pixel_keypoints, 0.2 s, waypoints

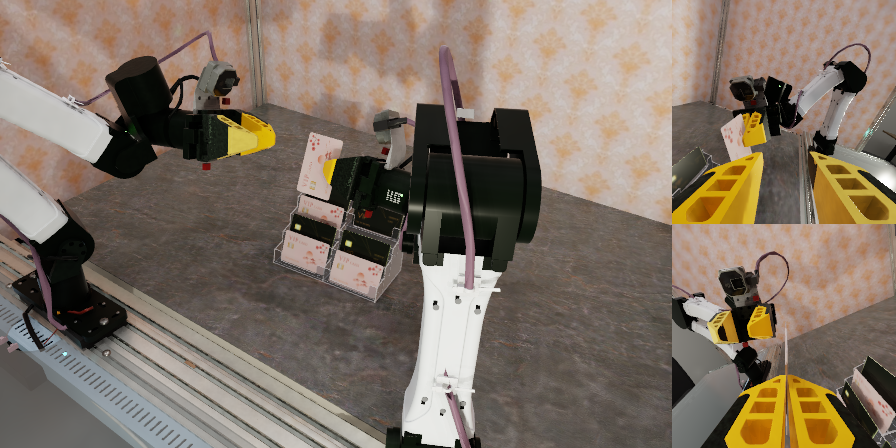R -6 -77 809, -86 -32 41, 45 -7 89, 1. L -103 -113 780, 89 17 -42, -45 20 -87, 39. Camera 617, 0 -82 -57

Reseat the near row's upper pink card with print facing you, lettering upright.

R574445481494399477499397473 L352366496408380492434376498
